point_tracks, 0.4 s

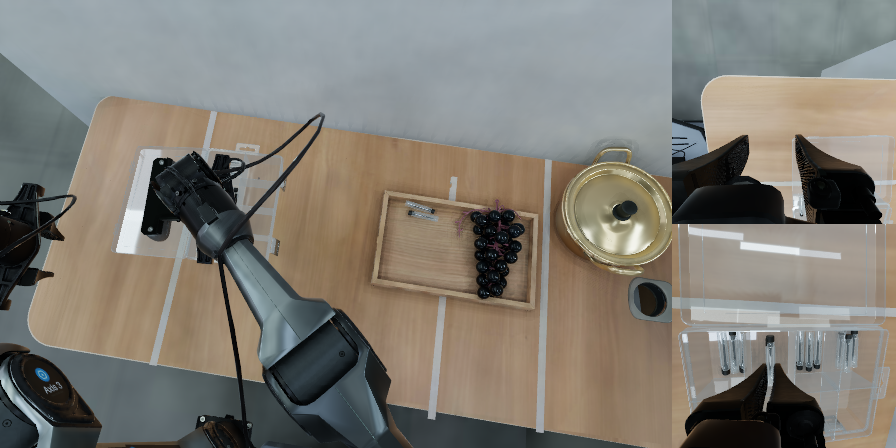R -187 -11 744, -8 16 98, 12 -98 17, 8. L -418 44 658, -3 24 97, 12 -96 24, 49. Camera 750, 0 -27 -96
0: (207.1, 202.2, 0.626)
1: (220.3, 225.7, 0.742)
2: (223.2, 208.9, 0.747)
10: (-12.3, 236.6, 0.541)
11: (53.8, 231.0, 0.666)
12: (40.6, 277.9, 0.650)

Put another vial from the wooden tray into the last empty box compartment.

0: (206.4, 202.9, 0.634)
1: (218.5, 231.0, 0.748)
2: (222.9, 205.5, 0.756)
10: (-12.3, 236.6, 0.541)
11: (54.0, 230.7, 0.666)
12: (40.6, 278.2, 0.650)
